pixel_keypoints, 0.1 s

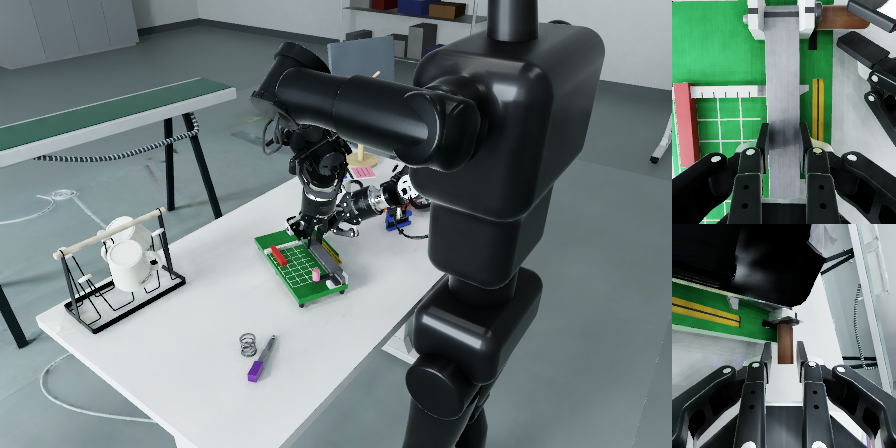R -39 -9 1281, -82 30 49, -29 -95 10, 28. L -53 40 1189, -13 69 72, 89 -24 38, 27. Camera 704, 0 -86 -52

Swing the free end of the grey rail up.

R525472500487510500482479500 L483470500486523499469529501
